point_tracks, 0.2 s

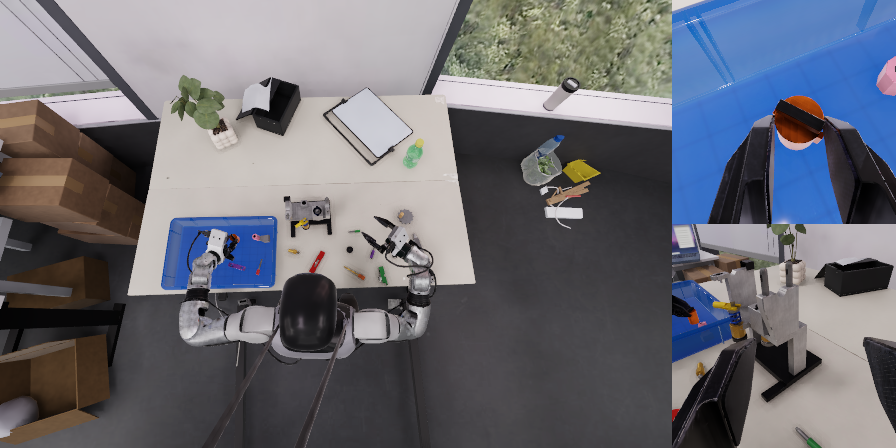R 106 8 898, -78 -58 24, 62 -74 25, 59. L -366 55 1041, 24 -43 87, 94 34 -8, 26. Camera 1053, 1 -30 -95
0: (403.9, 250.2, 0.869)
1: (363.1, 236.4, 0.888)
2: (378.6, 217.0, 0.908)
10: (211.9, 257.6, 0.937)
11: (238.2, 241.8, 1.039)
12: (226.5, 237.3, 1.043)

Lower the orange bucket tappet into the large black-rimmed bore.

0: (403.9, 250.2, 0.869)
1: (363.1, 236.5, 0.888)
2: (378.7, 217.0, 0.908)
10: (212.3, 257.2, 0.937)
11: (237.0, 240.9, 1.040)
12: (228.8, 237.7, 1.042)
